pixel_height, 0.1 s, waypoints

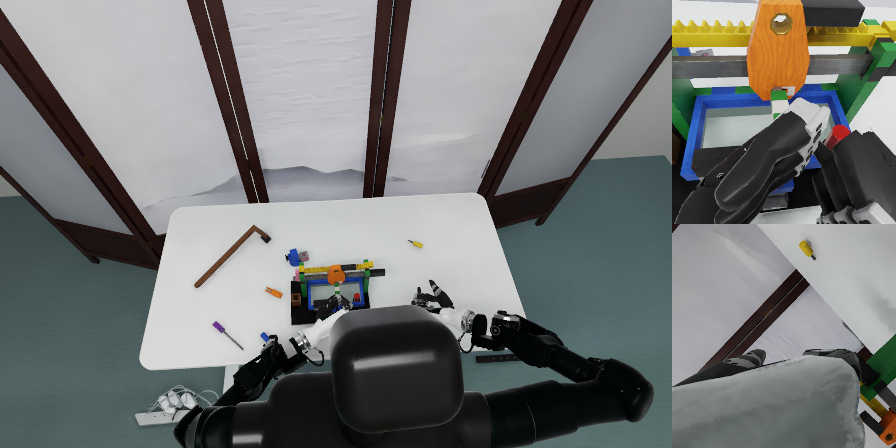R 244 1025 501, -8 16 98, -69 70 -17, 35, tips -18 137 187, -13 184 188, -25 143 149, -46 148 144, -68 151 138. L -3 1090 497, 8 48 87, 100 -8 -5, 12, tips 45 122 189, 46 177 194, 49 130 148, 69 134 140, 89 138 129. Camera 1182, -1 82 57, 100 1 0

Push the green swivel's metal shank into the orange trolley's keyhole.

R425285157500501500505t500501499i500499500 L339297088505496501488t500500500i500500500m500500500
